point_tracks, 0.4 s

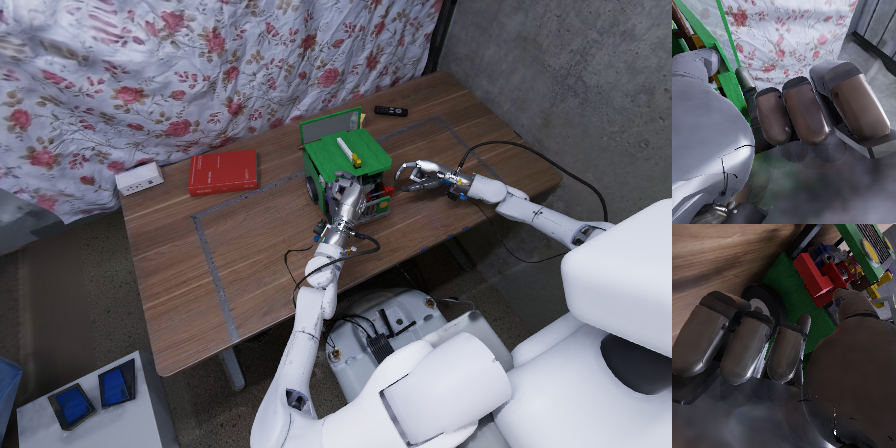R 213 -131 1087, -82 52 26, 36 81 -47, 33, tips -64 -141 232, -64 -185 231, -25 -142 141, -5 -144 132, 11 -151 128. L -7 -128 920, -56 -70 43, 63 -71 -33, 17, tips -67 150 214, -69 180 218, -35 149 126, -22 154 116, -3 163 109. Camera 963, 0 -51 -86
0: (433.3, 163.7, 1.056)
1: (397.2, 178.3, 1.100)
2: (404.4, 190.3, 1.075)
3: (-0.064, -0.141, 0.232)
4: (-0.064, -0.185, 0.231)
5: (-0.025, -0.142, 0.141)
6: (-0.005, -0.144, 0.132)
7: (0.011, -0.151, 0.128)
10: (359.0, 207.4, 0.868)
11: (337.7, 172.9, 0.914)
12: (329.2, 183.0, 0.926)
13: (-0.067, 0.150, 0.214)
14: (-0.069, 0.180, 0.218)
15: (-0.035, 0.149, 0.126)
16: (-0.022, 0.154, 0.116)
17: (-0.003, 0.163, 0.109)

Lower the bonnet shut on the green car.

0: (433.4, 163.7, 1.056)
1: (397.3, 178.4, 1.099)
2: (404.5, 190.2, 1.075)
10: (358.8, 216.4, 0.899)
11: (338.5, 180.5, 0.934)
12: (329.8, 189.9, 0.948)
